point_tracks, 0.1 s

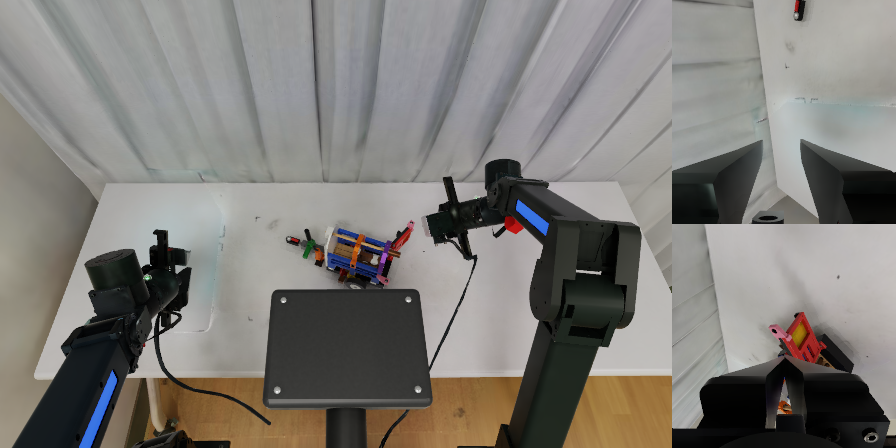R 201 1 847, -62 17 77, 25 97 -2, 0. L -270 71 706, 10 -30 95, -10 94 31, 31. Camera 852, 0 -52 -85
0: (477.5, 213.7, 0.755)
1: (426.9, 220.0, 0.847)
2: (429.2, 228.8, 0.847)
10: (151.8, 294.2, 0.592)
11: (188.1, 275.7, 0.714)
12: (187.6, 249.9, 0.698)

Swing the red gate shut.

0: (458.0, 199.5, 0.760)
1: (415.9, 217.6, 0.858)
2: (421.1, 225.0, 0.857)
10: (151.9, 294.2, 0.592)
11: (188.2, 275.7, 0.714)
12: (187.6, 250.0, 0.698)
